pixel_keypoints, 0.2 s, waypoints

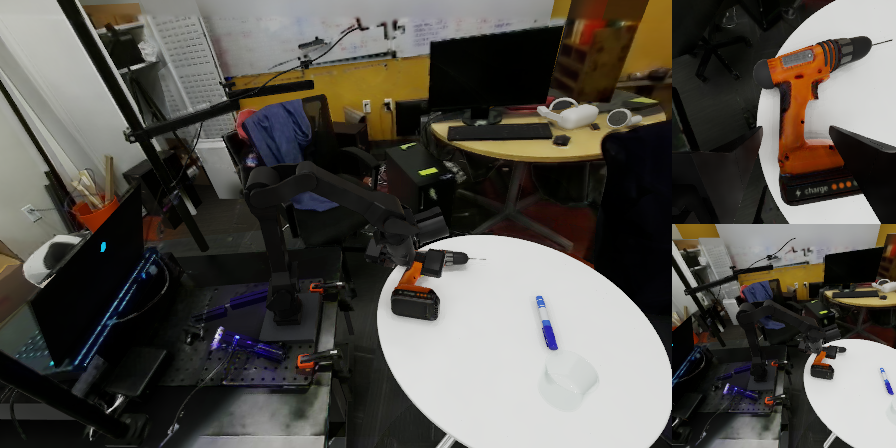R 186 114 800, 32 49 81, 88 16 -45, 75. Camera 706, -16 -77 -62

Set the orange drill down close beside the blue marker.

R565542516557564512588576517
